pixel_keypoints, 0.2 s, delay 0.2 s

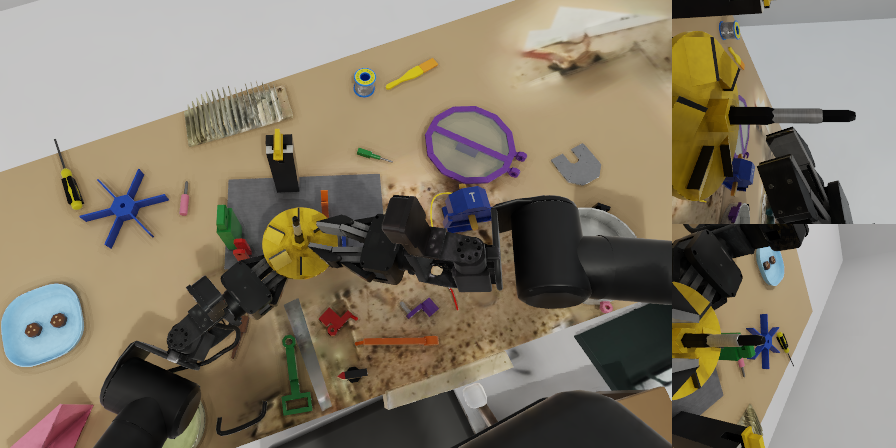R -17 22 660, -89 -14 44, 31 -89 35, 28. L -64 43 732, 74 -63 26, 68 69 -26, 11. Camera 822, 0 -36 -93

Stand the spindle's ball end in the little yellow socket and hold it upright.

R551538519471539520480500517 L402614500465546502456534498
